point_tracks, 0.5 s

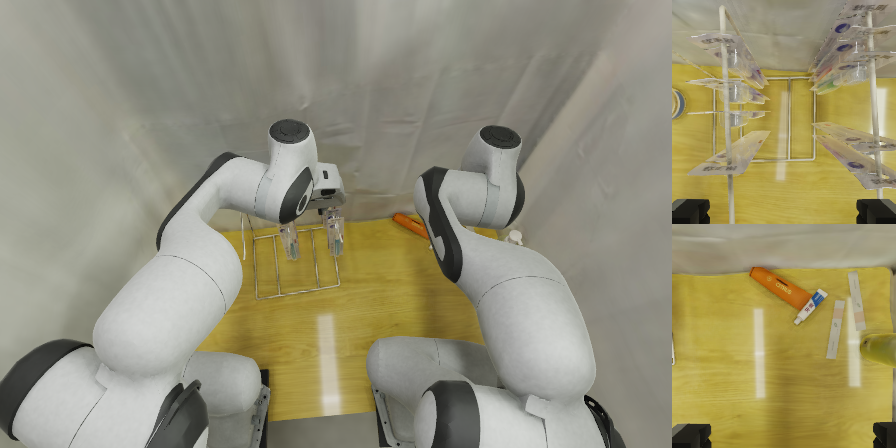R 287 -13 891, 1 49 87, 100 -7 3, 78. L -79 -27 888, 0 47 88, 99 -13 7, 74. Camera 1126, -1 -48 -88
0: (471.8, 189.9, 0.787)
1: (436.1, 220.2, 0.890)
2: (476.7, 217.2, 0.893)
10: (298.2, 184.0, 0.782)
11: (322.3, 210.1, 0.891)
12: (283.0, 215.3, 0.885)

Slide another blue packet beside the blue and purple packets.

0: (471.8, 189.9, 0.787)
1: (436.1, 220.3, 0.890)
2: (476.8, 217.2, 0.893)
10: (332.0, 181.0, 0.799)
11: (352.2, 208.0, 0.907)
12: (314.1, 213.7, 0.900)
